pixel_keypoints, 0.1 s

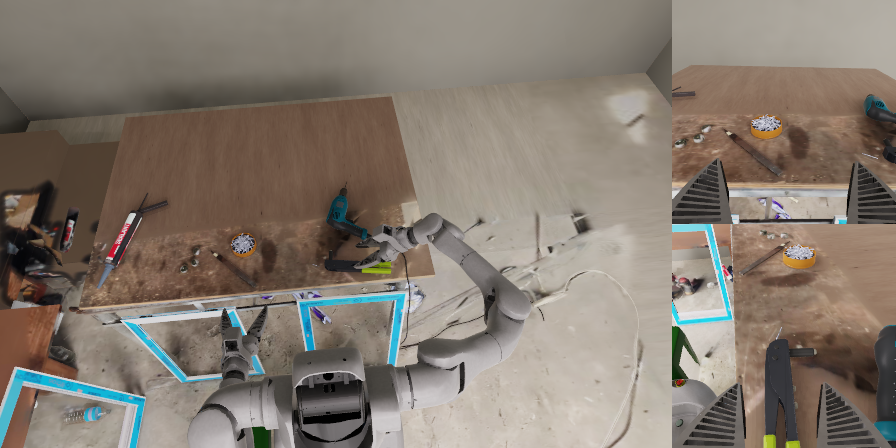R 82 116 1484, -69 32 65, 10 -85 52, 73. L -285 272 1288, -6 -57 82, 100 -8 2, 119. Camera 1418, -2 -53 -85

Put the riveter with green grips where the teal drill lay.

R548535501521568499524530503 L405674500431626500389631500
